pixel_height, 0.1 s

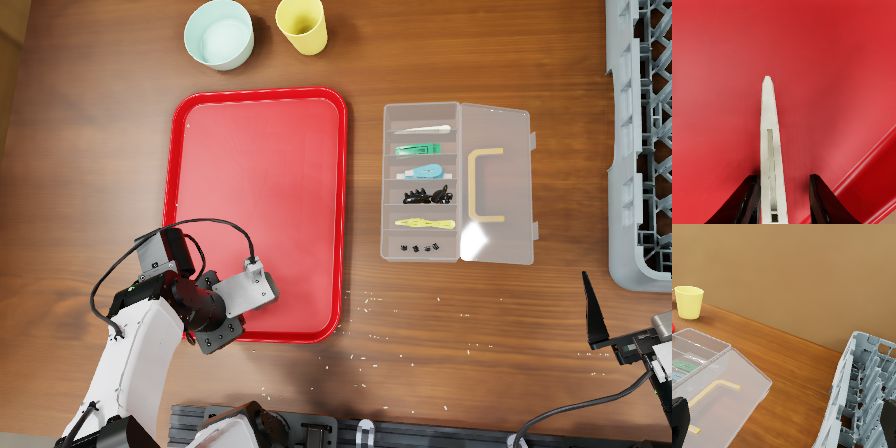R 201 663 77, -29 2 96, 93 -22 29, 94. L -326 850 37, 0 100 -1, 51 -1 -86, 26. Camera 869, -18 96 20, 98 18 0

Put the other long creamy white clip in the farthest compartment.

R633267206 L230312018499500500495
